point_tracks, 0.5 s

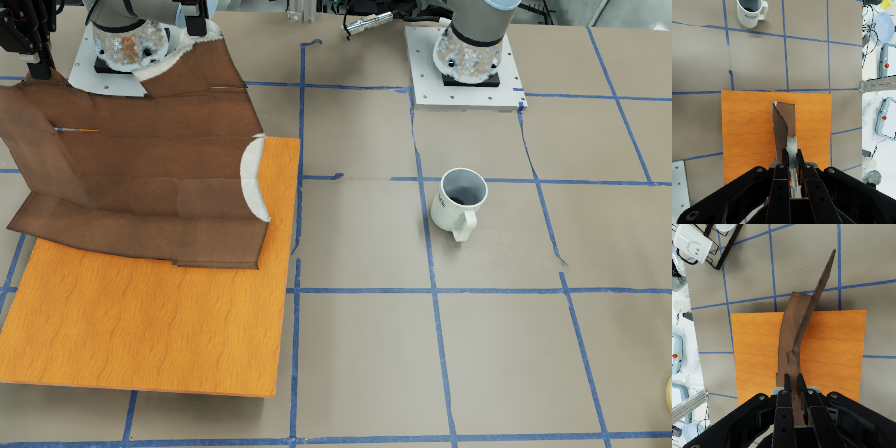R -360 -192 599, -8 74 67, 2 -67 74, 11. L -160 -233 566, -2 76 65, -2 65 -76, 11. Camera 799, 7 -49 -87
0: (4.7, -41.8, 0.519)
1: (35.4, 72.1, 0.588)
2: (47.2, 61.0, 0.611)
10: (177.8, -101.7, 0.489)
11: (194.2, 26.9, 0.554)
12: (200.6, 17.8, 0.578)

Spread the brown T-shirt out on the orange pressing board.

0: (-0.3, -25.7, 0.498)
1: (37.0, 86.4, 0.575)
2: (44.6, 77.9, 0.590)
10: (180.2, -83.0, 0.465)
11: (198.0, 46.3, 0.537)
12: (202.3, 39.2, 0.552)
